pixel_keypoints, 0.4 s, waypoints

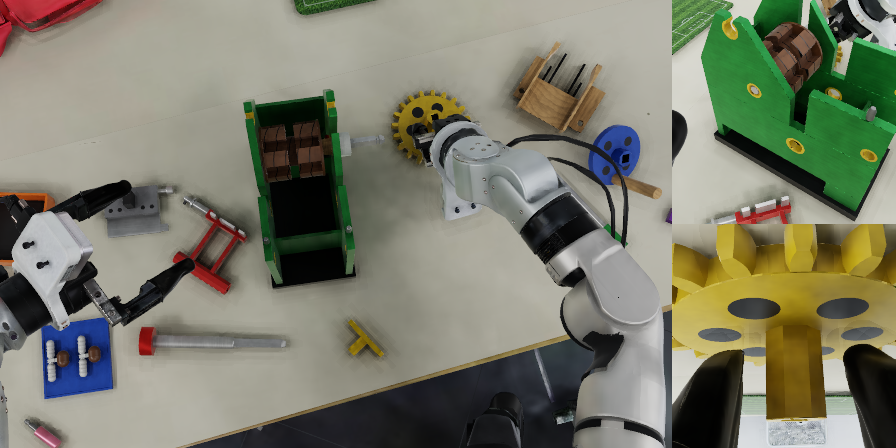R 122 -122 868, -16 -40 90, -97 23 -7, 37. L -167 5 625, 72 -51 47, 64 74 -19, 81. Camera 835, 0 -25 -97

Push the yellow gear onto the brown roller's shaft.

R629394504621340503574357504 L189621500349574500278443501
